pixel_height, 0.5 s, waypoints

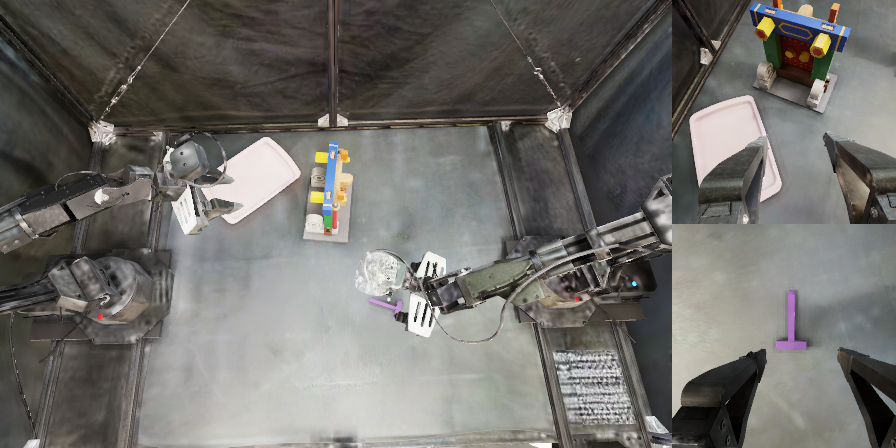R 145 794 138, -31 95 8, 31 2 95, 61. L -188 667 313, 71 64 28, 36 0 -93, 50. Camera 869, 1 94 35, 100 -1 0

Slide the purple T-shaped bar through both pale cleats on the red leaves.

R411306077499502492501 L233193202500500500501
